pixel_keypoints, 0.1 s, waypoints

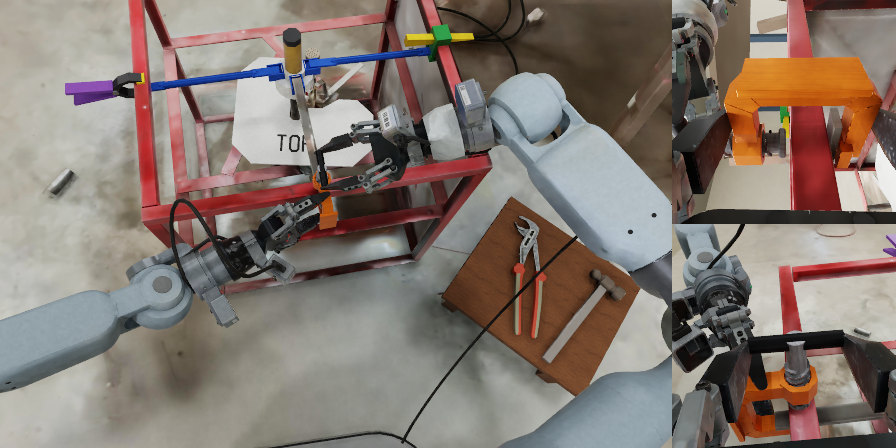R -18 -83 696, -94 25 23, -17 -93 32, 59. L -17 -32 759, 84 -49 22, -5 33 94, 82. Camera 1297, 5 -33 -94

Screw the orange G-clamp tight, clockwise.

R565423480485437510490404491 L426525499490481475491461525
